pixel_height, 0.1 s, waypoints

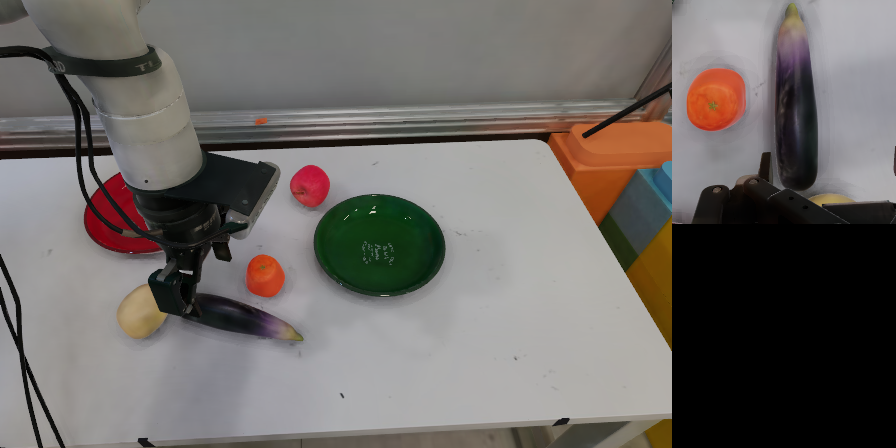R -172 480 327, -1 100 0, -26 0 -97, 85. Camera 613, -1 74 67, 100 1 0

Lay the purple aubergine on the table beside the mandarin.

R209277147501501500502
